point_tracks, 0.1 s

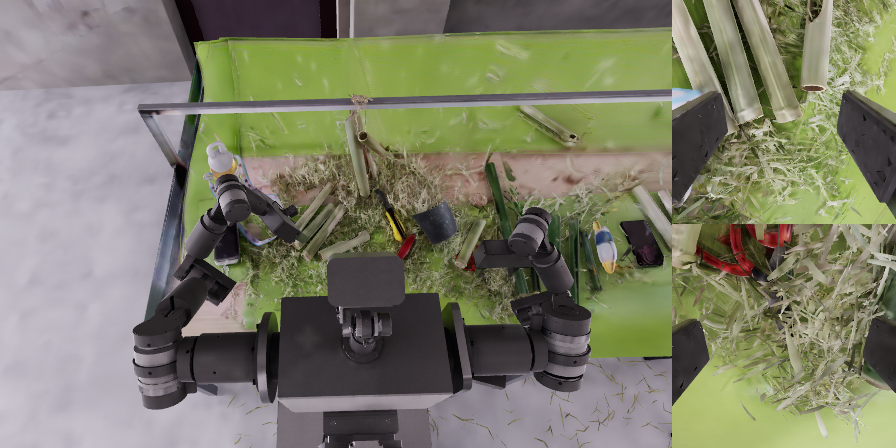R 460 139 1206, 1 50 86, 100 -3 1, 86. L -114 21 1202, 45 37 81, 57 58 -58, 62. Camera 1203, -1 -48 -88
0: (509.0, 253.4, 1.103)
1: (476.2, 272.1, 1.206)
2: (512.5, 271.2, 1.207)
10: (272.6, 215.4, 1.105)
11: (303.9, 239.7, 1.179)
12: (289.4, 223.0, 1.226)

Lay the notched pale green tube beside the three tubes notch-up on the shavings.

10: (291.9, 216.0, 1.115)
11: (324.4, 238.9, 1.183)
12: (311.0, 222.1, 1.233)
